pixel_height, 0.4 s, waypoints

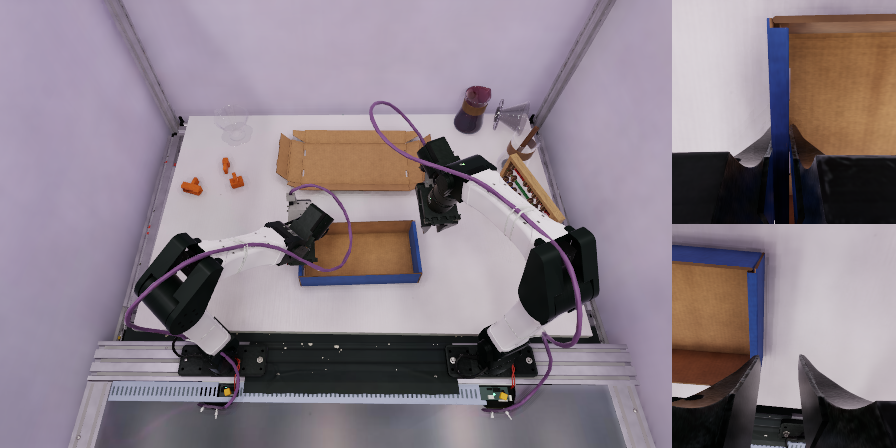R 211 845 469, -5 96 27, 99 2 10, 29. L -109 945 440, -3 85 53, 100 2 3, 8. Camera 966, -2 87 49, 100 2 0

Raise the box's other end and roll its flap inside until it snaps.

R453215134509477496501 L301252046499500500492
